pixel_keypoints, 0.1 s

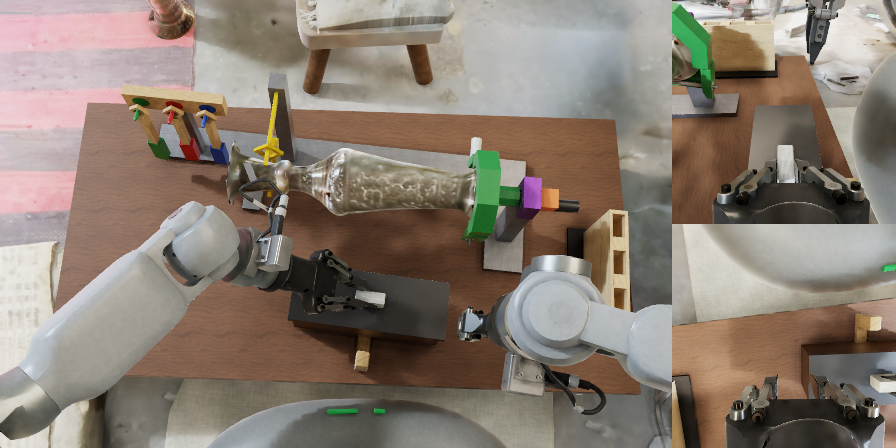R 197 152 986, -7 21 98, -99 -16 -4, 36. L 53 112 1059, 76 30 58, -13 94 -30, 18. Camera 1289, 0 -31 -95

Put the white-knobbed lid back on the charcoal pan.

R666654500661667500619657500 L473582508534620510535602505
